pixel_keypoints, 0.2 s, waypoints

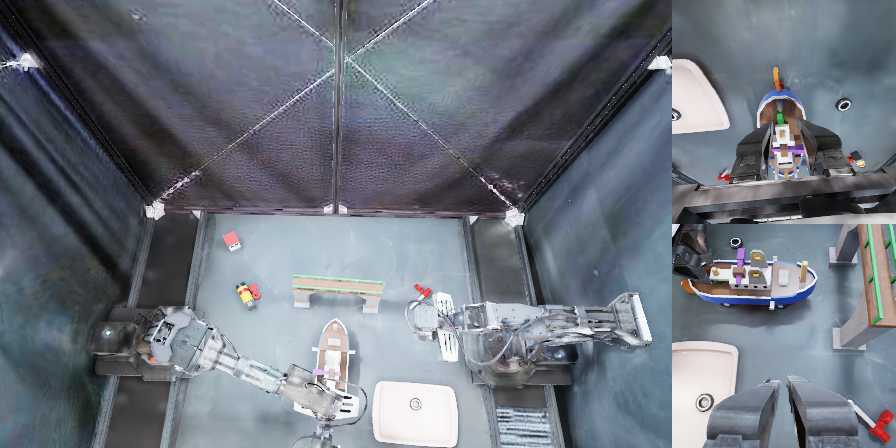R 198 267 1038, -58 35 74, 3 -89 45, 4. L -20 448 1092, -1 37 93, -100 -8 2, 35. Camera 1251, 1 -44 -90

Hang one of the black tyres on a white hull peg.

R619650500581672498580654501 L493757501482754501506757501
